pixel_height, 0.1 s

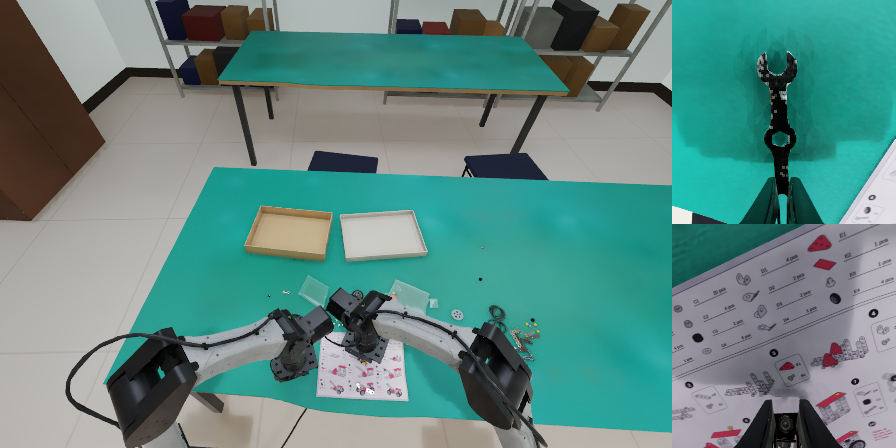R 72 845 297, 0 100 0, 90 0 -43, 13. L -97 850 256, 0 100 0, 96 0 29, 8. Camera 883, 0 75 66, 100 0 0

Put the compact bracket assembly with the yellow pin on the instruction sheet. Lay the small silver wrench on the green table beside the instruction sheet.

R362358014499500498494 L297373018499501500496
